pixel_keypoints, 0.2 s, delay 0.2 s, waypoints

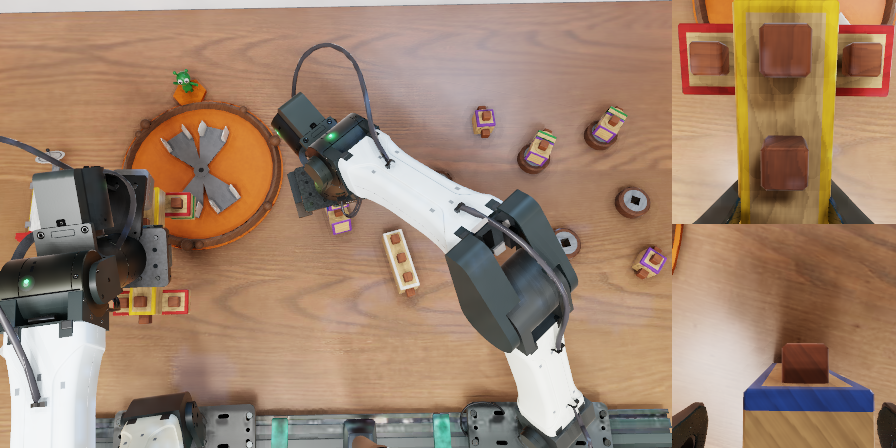R -7 -50 886, -5 13 99, 96 -27 9, 77. L -239 29 704, -1 -11 99, 100 -2 1, 31. Camera 887, 0 -32 -95

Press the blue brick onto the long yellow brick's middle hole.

R500429500467464500524442500 L273557500319532500304533501
